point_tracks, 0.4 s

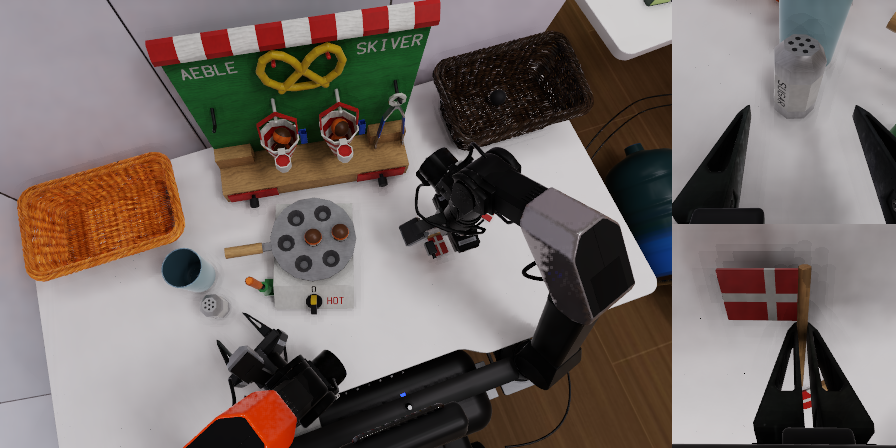R 229 11 844, 0 28 96, -32 -91 27, 5. L -182 198 760, -71 -56 42, 67 -72 17, 63. Camera 845, 0 -27 -96
0: (466.8, 210.9, 0.728)
1: (451.2, 235.0, 0.840)
2: (446.4, 223.9, 0.847)
10: (279.3, 379.0, 0.710)
11: (252.3, 314.7, 0.767)
12: (220.2, 349.5, 0.753)

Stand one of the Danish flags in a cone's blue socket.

0: (456.2, 207.7, 0.676)
1: (422.4, 219.3, 0.791)
2: (421.8, 208.8, 0.792)
10: (279.4, 379.0, 0.710)
11: (252.4, 314.6, 0.767)
12: (220.2, 349.6, 0.753)
